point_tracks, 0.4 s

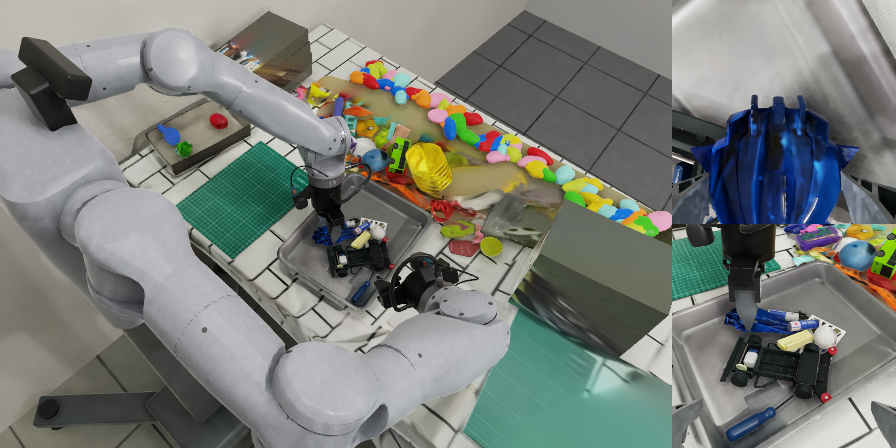R 117 86 987, -29 -27 92, 93 -30 21, 78. L -11 17 1221, 5 76 65, -38 -59 72, 58. Camera 1050, 0 -57 -82
0: (428.4, 295.8, 0.877)
1: (374.7, 278.8, 0.976)
2: (422.8, 262.0, 0.997)
10: (328.0, 189.7, 1.143)
11: (325.1, 221.7, 1.249)
12: (337.9, 242.1, 1.193)

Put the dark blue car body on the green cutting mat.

0: (428.4, 295.9, 0.877)
1: (374.7, 278.9, 0.976)
2: (422.8, 262.1, 0.997)
10: (324.7, 183.2, 1.104)
11: (317.2, 222.7, 1.192)
12: (324.1, 232.9, 1.166)
